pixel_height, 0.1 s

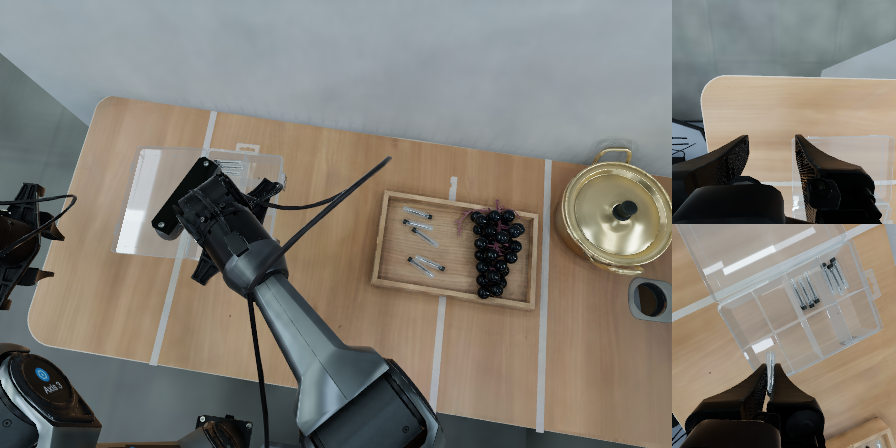R -146 663 165, -9 99 11, 56 -4 83, 8. L -420 643 136, -3 100 3, 12 -3 99, 49. Camera 750, 0 96 27, 100 0 0

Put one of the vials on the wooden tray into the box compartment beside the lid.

R222238081503475497493 L048254106500500500501
